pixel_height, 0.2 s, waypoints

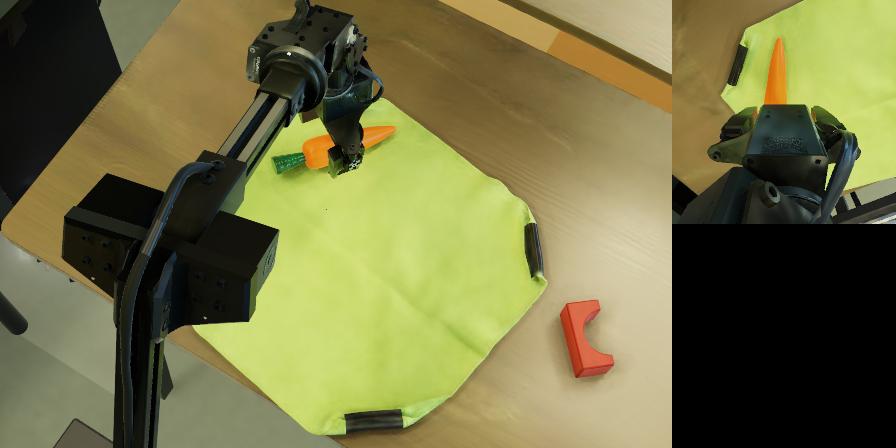R -7 784 428, 0 100 0, 45 -1 -89, 56. Camera 846, 0 92 40, 100 0 0

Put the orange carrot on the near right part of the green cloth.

R324133057500505500500
